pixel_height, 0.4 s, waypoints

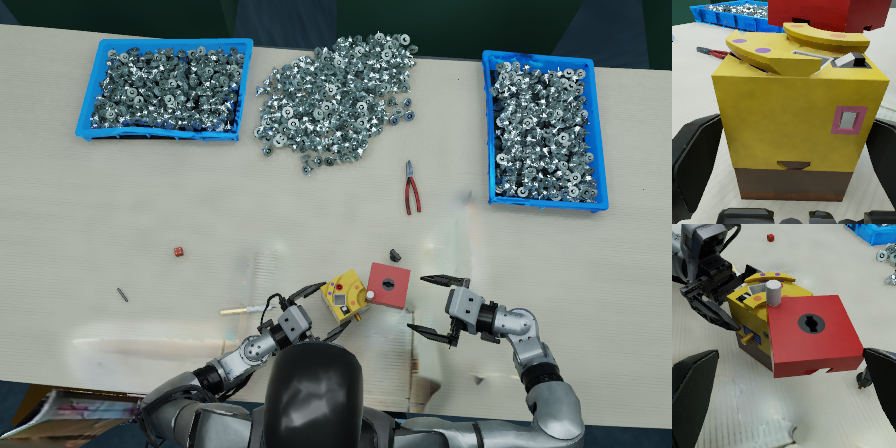R 157 1007 184, -89 35 30, 32 0 95, 81. L 6 1097 196, 85 8 53, 53 0 -85, 81. Camera 1158, 1 95 31, 100 -1 0

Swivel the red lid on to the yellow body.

R420303150500500500501 L335305062501500500497
